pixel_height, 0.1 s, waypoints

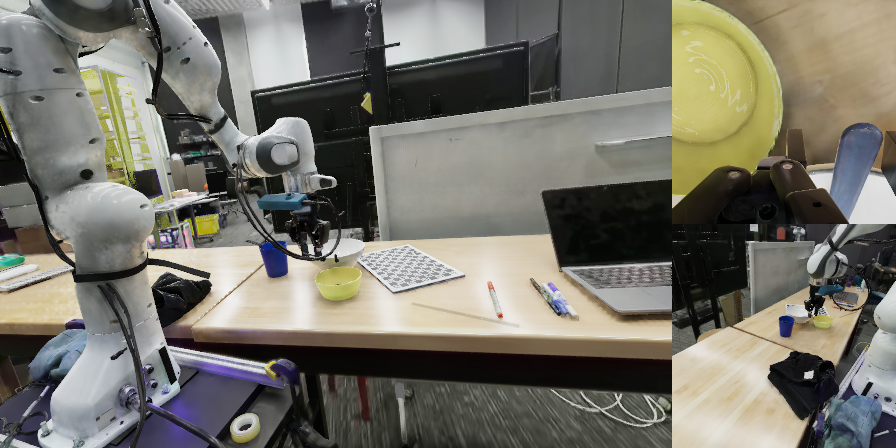R -99 280 855, 1 100 -1, -79 1 61, 42. Camera 367, -3 23 97, 99 12 0

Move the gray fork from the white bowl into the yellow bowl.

R310255088501501501499
